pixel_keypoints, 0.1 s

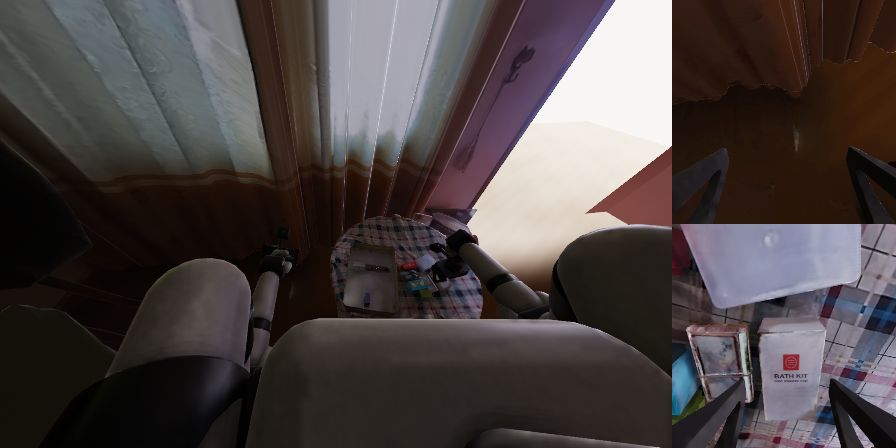R 426 217 752, 0 71 71, 96 -19 20, 62. L -223 117 784, -14 -3 99, 97 18 14, 89. Base. Camera 722, 0 -70 -72

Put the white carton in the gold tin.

R618556505598585506612579503 L442550500461545501432538499 B500500500
